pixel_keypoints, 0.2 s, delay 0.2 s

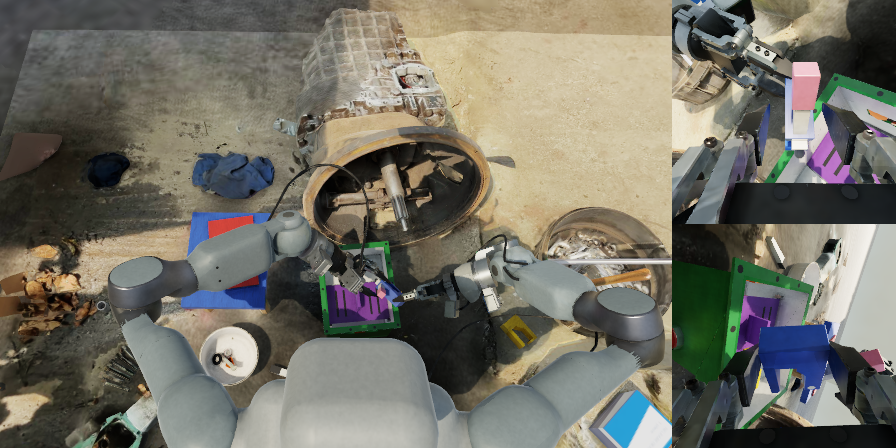R 164 193 1369, -88 32 37, -40 -5 -92, 52. L 117 162 1342, 75 48 46, -62 76 22, 45. Camera 1583, -1 -38 -93

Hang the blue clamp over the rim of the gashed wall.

R604588502562608485559610512 L511565500537611501555580499
